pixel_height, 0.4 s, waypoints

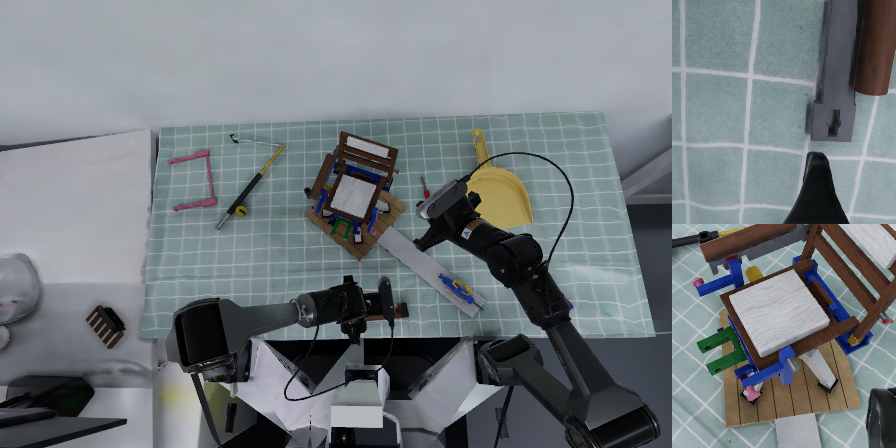R 119 772 273, -49 65 59, 76 -1 65, 0. L -23 988 97, 2 100 2, 9 2 -100, 46. Camera 1062, -6 95 30, 100 6 0

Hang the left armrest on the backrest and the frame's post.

R423207290500500500500 L352315058498502503501
